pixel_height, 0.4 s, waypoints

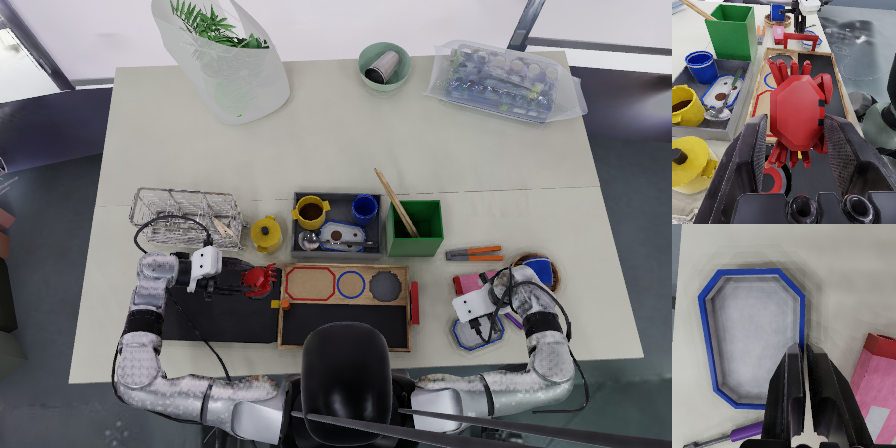R 297 1083 228, -23 97 -10, -34 2 94, 3. L -162 935 263, 92 39 3, 6 -4 -100, 38. Camera 1103, 0 93 37, 100 0 0

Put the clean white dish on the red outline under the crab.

R469304078500499500497 L248279167500500500462
